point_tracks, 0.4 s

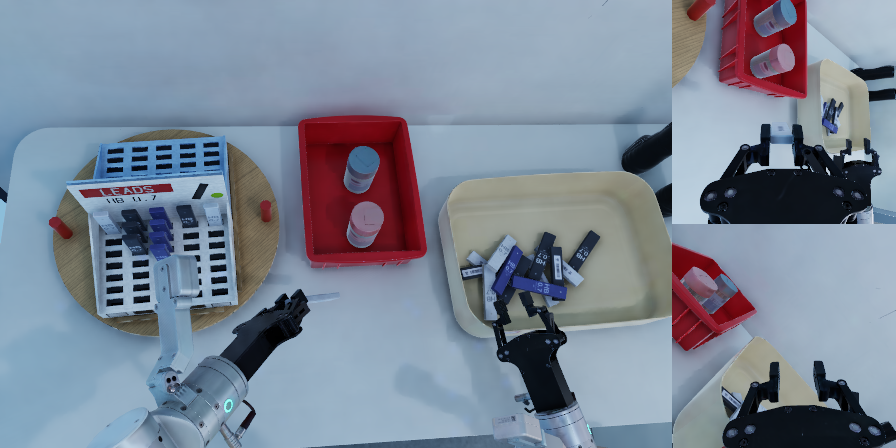R 240 112 757, -32 -92 21, 68 -38 -63, 31. L -56 96 680, 42 -44 79, 77 -29 -57, 19. Camera 868, 10 -35 -93
0: (550.6, 396.1, 0.731)
1: (498.6, 312.9, 0.773)
2: (532.1, 302.0, 0.741)
10: (232.9, 367.7, 0.585)
11: (301.1, 300.1, 0.669)
12: (277.9, 307.0, 0.691)

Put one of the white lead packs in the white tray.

0: (566.5, 383.1, 0.724)
1: (518.8, 299.3, 0.781)
2: (554.8, 287.7, 0.755)
10: (187.9, 354.3, 0.571)
11: (251.1, 292.1, 0.669)
12: (233.5, 296.9, 0.680)
